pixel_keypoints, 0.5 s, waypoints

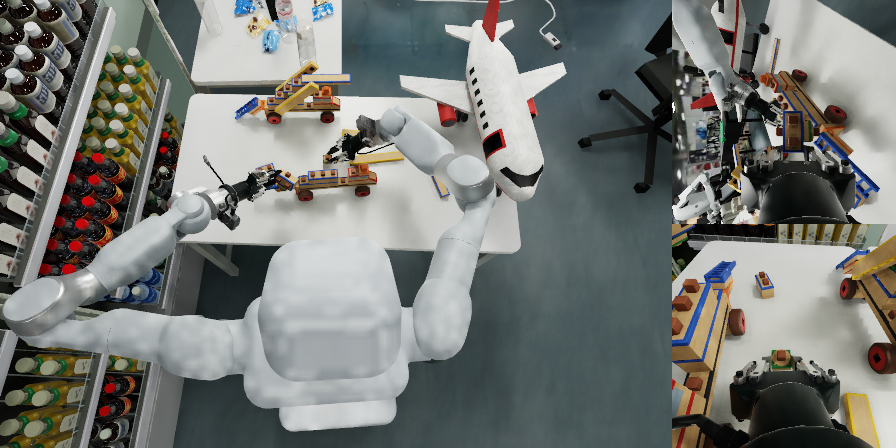R -27 -227 1331, -70 25 66, -2 -94 33, 31. L -173 -143 1144, 63 -39 68, -36 63 69, 31. Camera 1216, -1 -32 -95

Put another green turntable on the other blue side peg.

R512356422482379426484372421 L411448500441432491444425510
